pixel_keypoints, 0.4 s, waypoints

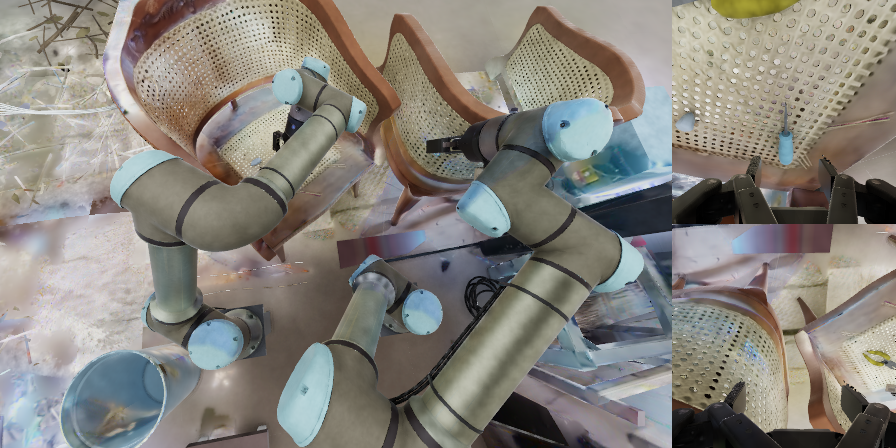R 262 -184 629, -12 -22 97, -99 10 -10, 88. L -163 -193 891, -35 73 59, 88 47 -6, 56. Camera 1313, 7 -26 -96

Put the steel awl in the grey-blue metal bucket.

L454398560457451555436435555
